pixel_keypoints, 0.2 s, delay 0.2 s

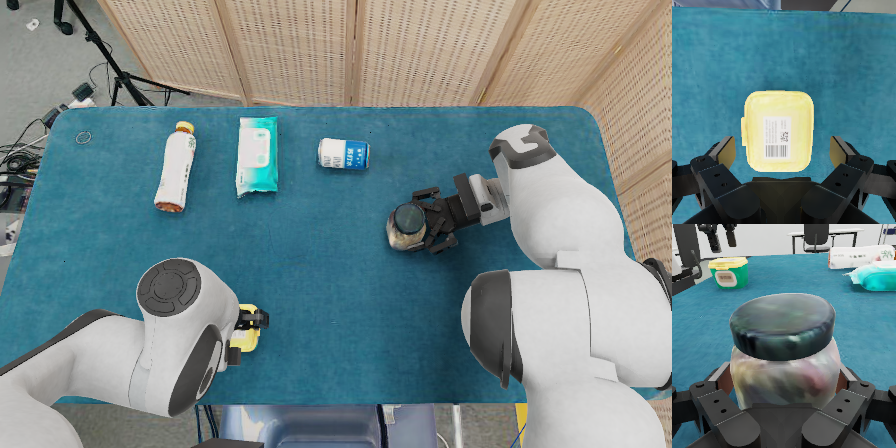R 153 12 898, -91 32 26, -19 -89 41, 85. L -194 189 759, -2 36 93, -100 1 -3, 85. Camera 876, 0 -36 -93

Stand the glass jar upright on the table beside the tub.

R622482501575540506562476500 L377637454365652463426652460
